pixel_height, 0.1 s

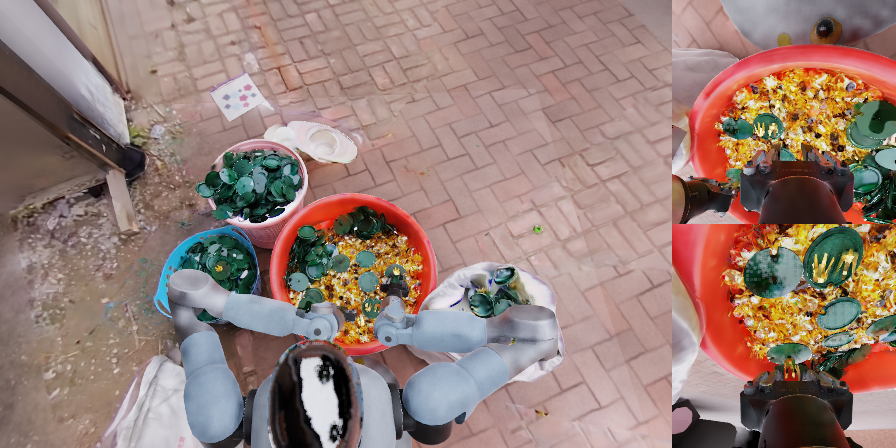R 194 1282 368, 18 66 73, -97 0 24, 21. L 31 1276 243, 30 90 33, -95 24 21, 33. Camera 1774, -1 92 40, 100 1 0

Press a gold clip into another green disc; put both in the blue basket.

R396274492500500500479 L350309498500500500499
